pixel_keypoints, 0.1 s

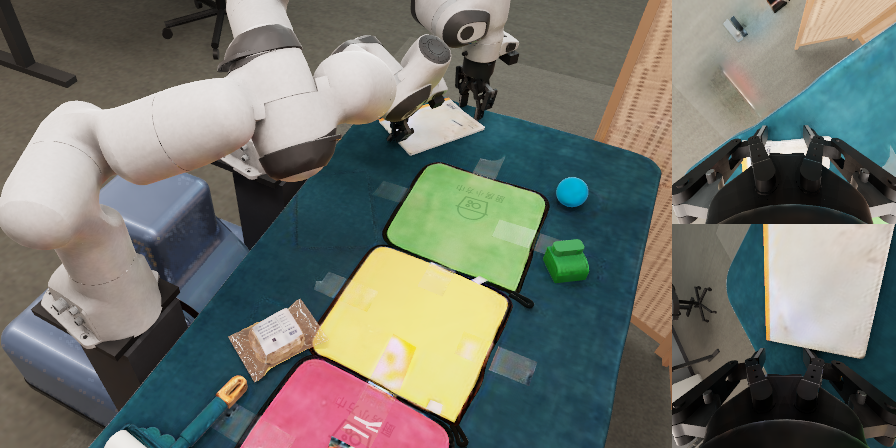R 121 -240 1439, -21 29 94, 42 89 -18, 59. L 344 -295 1514, 2 69 73, 46 64 -62, 55. Camera 904, 0 -69 -72

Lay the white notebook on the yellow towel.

R574313507551324507566369507 L633270494634346491614321495
